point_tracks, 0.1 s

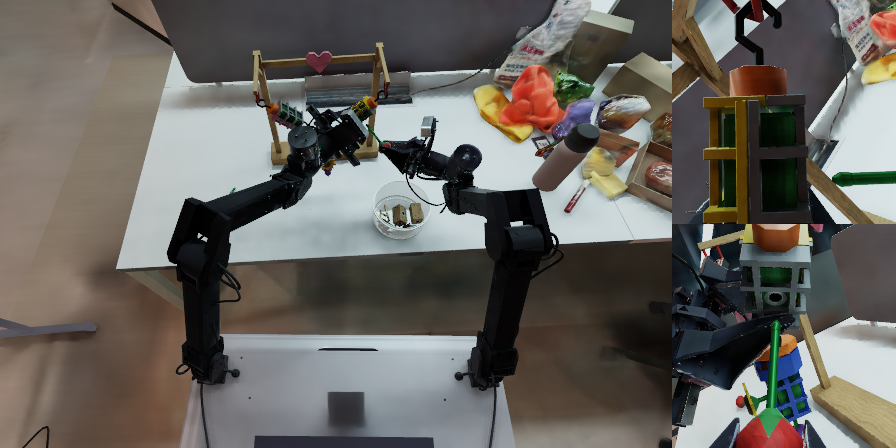R 122 -188 855, -93 -35 8, 29 -58 76, 30. L 41 -254 835, 61 -71 36, 64 71 31, 38. Camera 865, -1 -48 -87
0: (432.8, 164.0, 0.845)
1: (384.1, 151.6, 0.836)
2: (387.8, 143.1, 0.874)
10: (321.9, 149.1, 0.791)
11: (360.5, 127.0, 0.844)
12: (345.5, 107.6, 0.826)

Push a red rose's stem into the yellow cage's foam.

0: (432.9, 163.9, 0.845)
1: (384.2, 151.3, 0.836)
2: (387.7, 143.1, 0.873)
10: (321.9, 149.1, 0.791)
11: (355.6, 120.8, 0.838)
12: (350.4, 114.0, 0.832)
